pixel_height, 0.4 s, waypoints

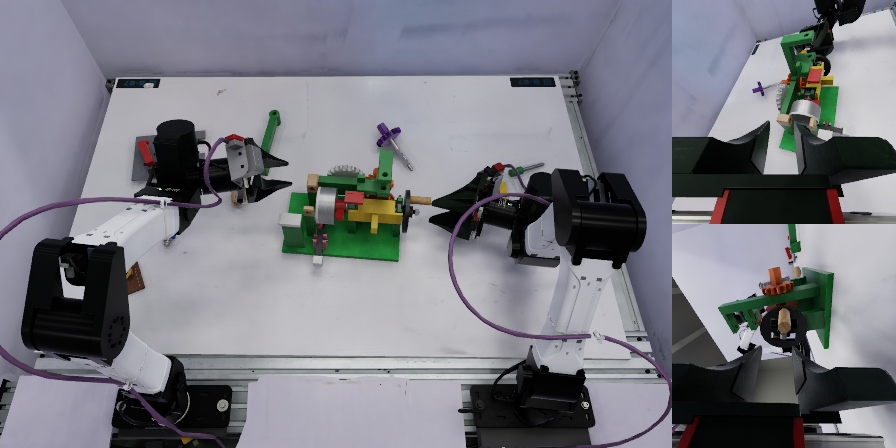R 176 861 505, -94 6 35, -2 97 -22, 43. L -109 762 527, 95 17 26, 20 32 -93, 35. Camera 955, -2 88 48, 100 2 0

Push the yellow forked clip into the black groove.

R458191144500504495501 L285173193500500500501
